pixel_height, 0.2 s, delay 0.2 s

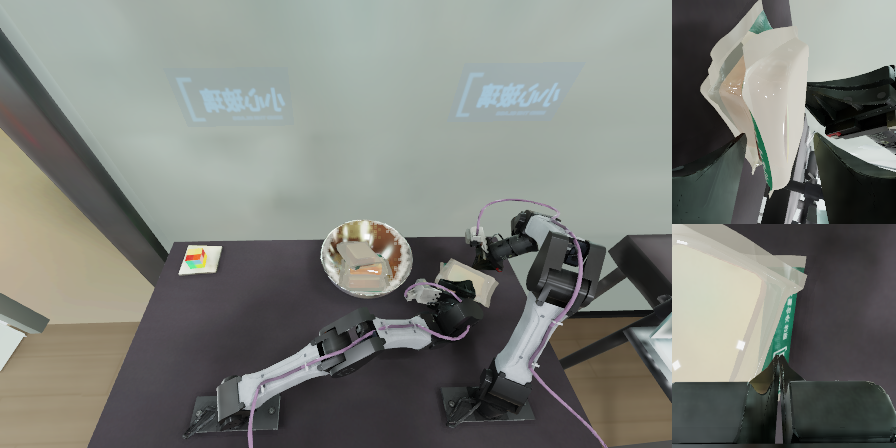R 449 809 516, -62 77 14, 23 0 97, 0. L 386 803 433, 36 27 89, 17 -96 23, 61. Camera 863, 0 75 66, 100 0 0

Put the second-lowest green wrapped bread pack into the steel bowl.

R474267057499500501500 L463290060500500500501
